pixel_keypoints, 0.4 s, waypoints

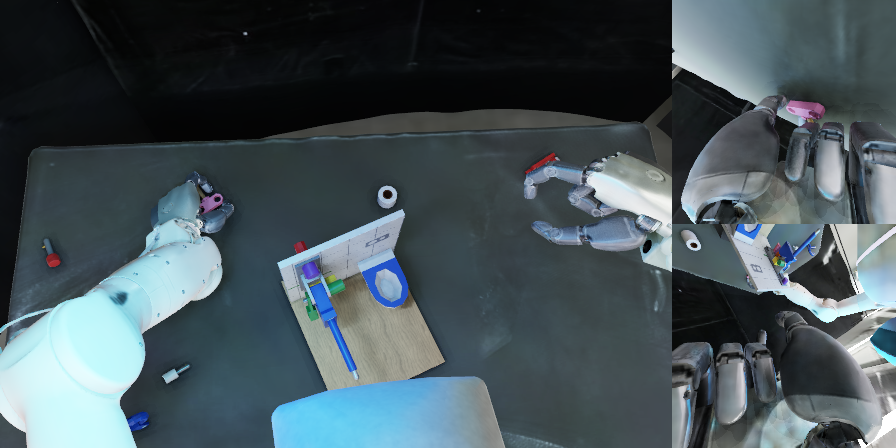R 248 -18 745, -78 22 59, 19 97 -12, 29, tips -43 -77 198, -39 -112 197, -20 -77 98, -1 -80 91, 17 -86 81. L -222 -48 1107, 34 -8 94, -78 -59 23, 34, tips -48 77 197, -46 118 197, -20 75 101, 1 78 94, 18 84 83. Camera 1037, 0 -33 -94

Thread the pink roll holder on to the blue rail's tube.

R801441500694447500703510499t500500500i500501500m500500500r500500500 L344467501378458497386467504t505509496i503492497r500500500
